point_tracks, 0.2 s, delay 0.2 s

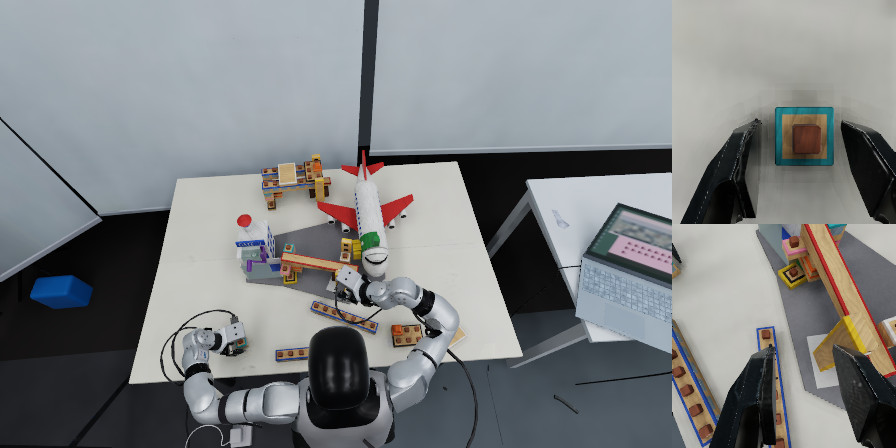R 12 182 1010, -64 3 77, 48 -77 43, 36. L -298 373 1108, 50 30 82, 34 80 -49, 51. Camera 1153, -2 -52 -85
0: (369.9, 292.1, 0.918)
1: (335.6, 295.6, 0.998)
2: (344.7, 279.3, 1.022)
10: (211.6, 341.5, 1.010)
11: (243.7, 353.3, 1.090)
12: (239.2, 331.7, 1.125)

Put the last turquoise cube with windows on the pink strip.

0: (369.9, 292.2, 0.918)
1: (335.5, 295.7, 0.998)
2: (344.7, 279.2, 1.022)
10: (212.0, 341.3, 1.012)
11: (242.8, 348.6, 1.100)
12: (240.5, 336.9, 1.119)
